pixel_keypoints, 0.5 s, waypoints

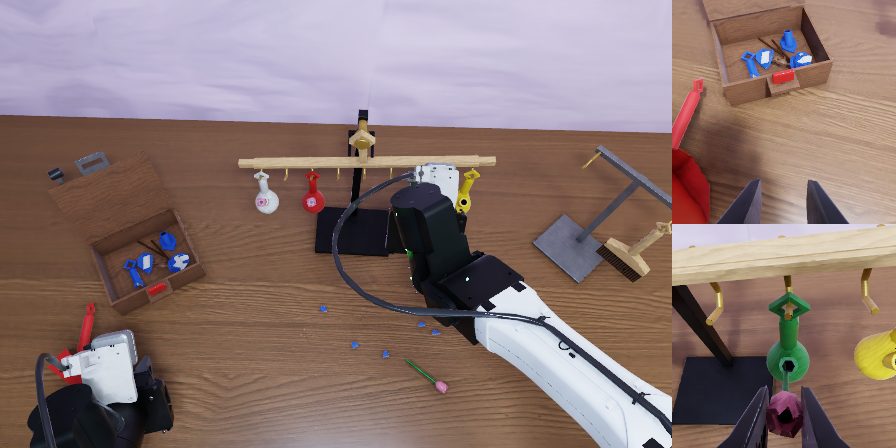R 123 -27 736, 4 -46 89, 100 6 -1, 16. L -262 189 646, -17 -39 91, 98 -18 11, 25. Camera 849, 2 -47 -88

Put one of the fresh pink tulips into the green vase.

R594529499576468499589469499 L281820500322709501283720500
